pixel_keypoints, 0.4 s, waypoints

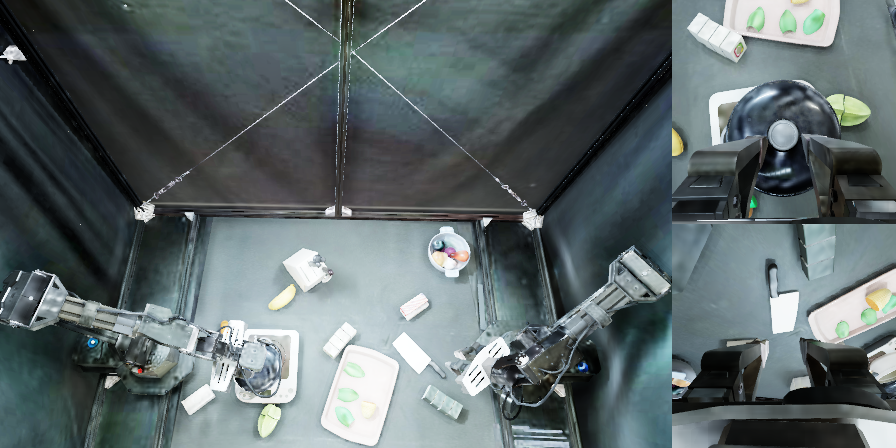R 280 324 1090, -44 20 88, -72 50 -48, 30. L -195 332 1074, 46 48 75, -18 88 -45, 29. Camera 1254, 1 -45 -89

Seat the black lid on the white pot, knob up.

R653707500624692502609713499 L382688508413720510417695506
